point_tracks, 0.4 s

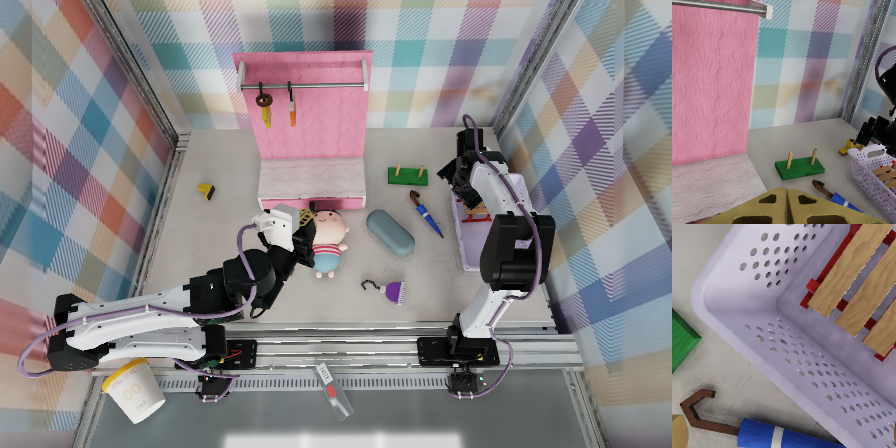R 348 -101 1001, 19 12 97, 62 75 -22, 81. L -55 -17 680, 43 -77 47, 89 28 -35, 0. Camera 954, -1 -50 -87
0: (465.6, 178.1, 0.884)
1: (446.4, 175.6, 1.012)
2: (471.2, 201.7, 0.990)
10: (276.0, 266.6, 0.623)
11: (312.0, 216.4, 0.676)
12: (303.0, 213.6, 0.683)

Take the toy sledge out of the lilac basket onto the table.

0: (477.6, 173.5, 0.897)
1: (466.9, 174.6, 1.025)
2: (480.3, 205.9, 0.992)
10: (276.0, 266.5, 0.623)
11: (312.1, 216.3, 0.676)
12: (303.1, 213.5, 0.683)
